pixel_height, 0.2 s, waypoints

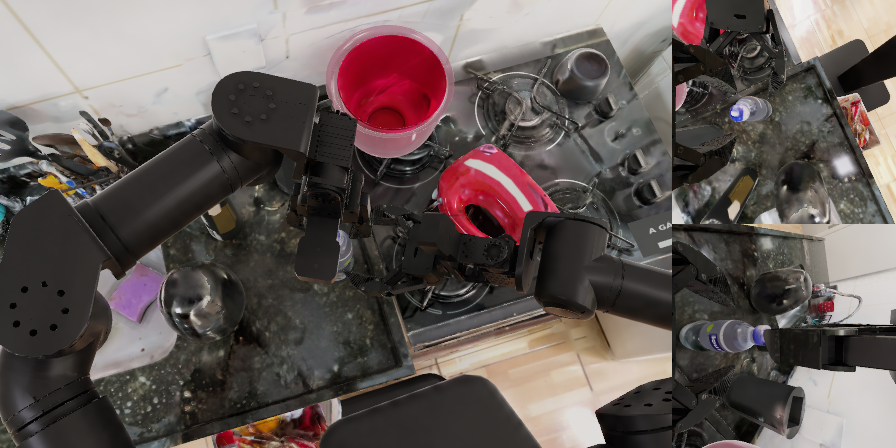R 16 885 238, -86 46 23, 26 0 97, 82. L -9 817 243, -1 100 -5, -99 -1 15, 60. Camera 1170, 0 95 30, 100 0 0

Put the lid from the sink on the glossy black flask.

R349246288500500500499 L331229360500500500501
